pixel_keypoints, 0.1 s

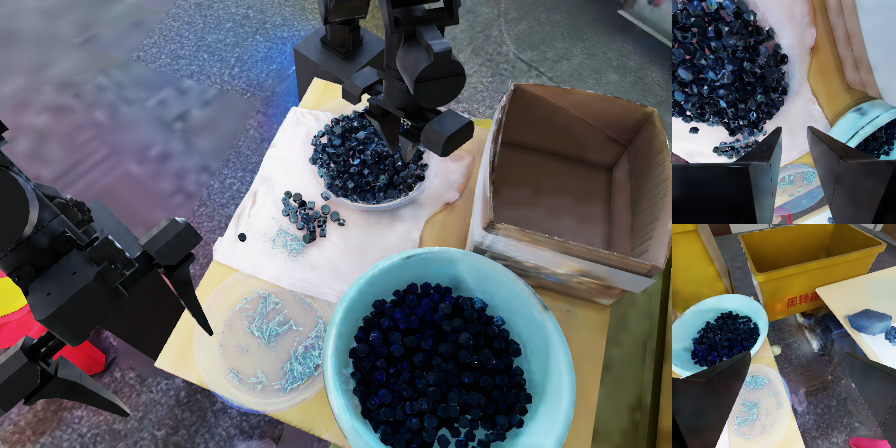R -149 119 416, 58 75 32, -68 66 -32, 86. L 93 -105 697, 5 65 76, 68 54 -50, 22. Camera 716, 0 -46 -89

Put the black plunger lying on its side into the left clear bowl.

R220556500 L543340505549438524527424508
